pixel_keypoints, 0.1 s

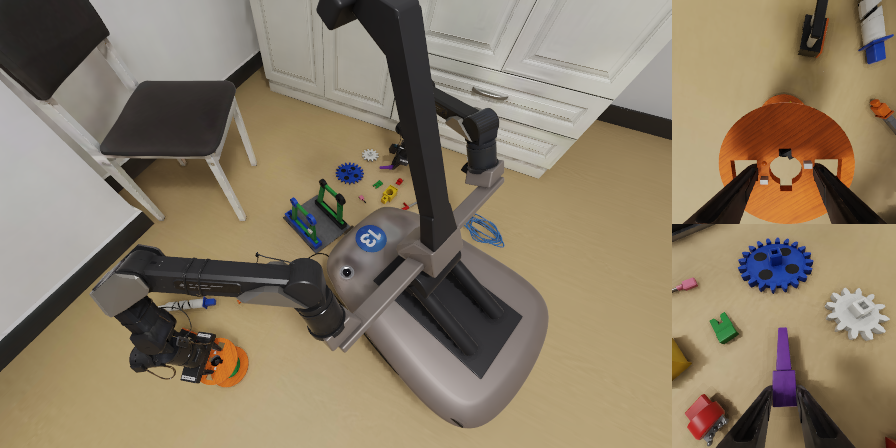R 283 -286 1390, -34 52 79, -2 -84 55, 21. L -350 392 813, 18 53 83, 15 -85 51, 52. Camera 1061, 0 -53 -85

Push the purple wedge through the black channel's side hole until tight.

R571385498558413503558409494 L355694511382695498378711523
